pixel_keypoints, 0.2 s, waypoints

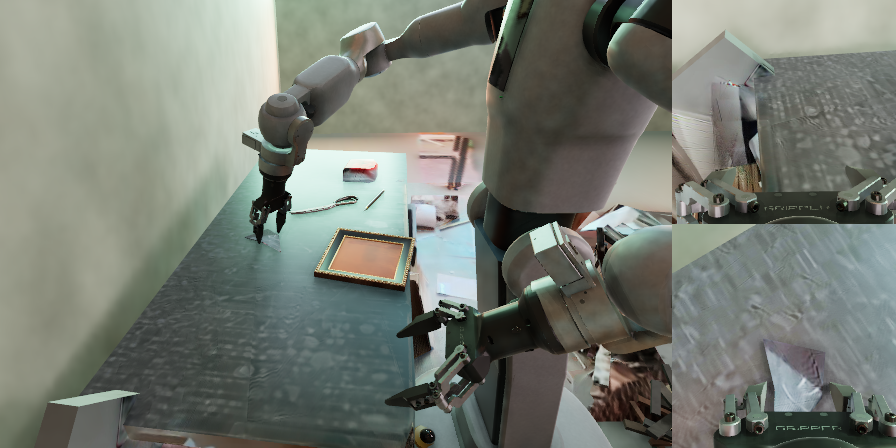R -160 26 1003, -18 77 61, 63 -39 67, 59. L 66 170 508, -78 42 47, 24 -49 84, 102. Camera 531, 0 -87 -50

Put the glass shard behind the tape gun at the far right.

R438457501421527504444508499
